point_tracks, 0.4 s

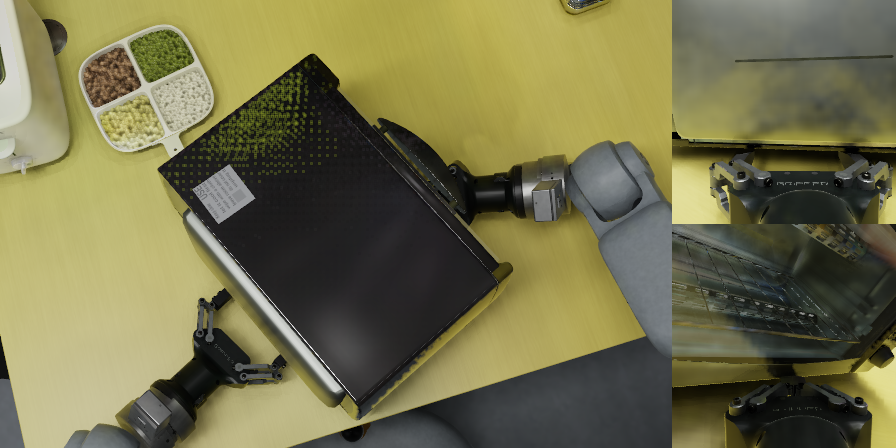R 64 -28 1161, -94 7 34, -15 -96 -22, 0. L -78 107 1131, 65 -61 45, 72 68 -14, 100. Camera 1146, 0 -21 -98
0: (471.5, 195.6, 1.120)
1: (384.4, 210.1, 1.163)
2: (382.3, 195.7, 1.159)
10: (211.0, 367.8, 1.078)
11: (309.5, 336.8, 1.123)
12: (244.4, 274.0, 1.139)

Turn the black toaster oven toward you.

0: (469.5, 194.5, 1.122)
1: (382.3, 208.6, 1.164)
2: (380.3, 194.2, 1.160)
10: (210.0, 370.0, 1.084)
11: (307.8, 338.8, 1.129)
12: (243.2, 276.8, 1.146)
